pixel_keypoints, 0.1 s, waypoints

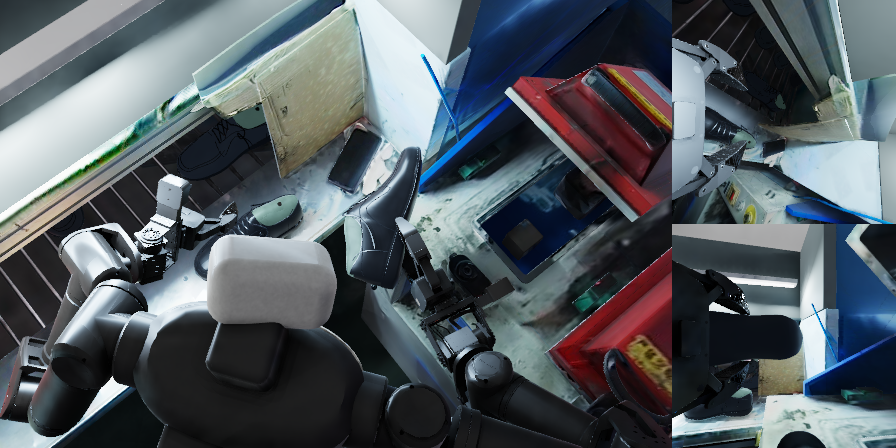R 108 2 1282, -45 -83 33, 1 36 93, 87. L -246 -62 1408, 31 -48 82, 92 37 -13, 92. Camera 1530, 0 -37 -93

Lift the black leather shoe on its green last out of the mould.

R589583495558489508556507479
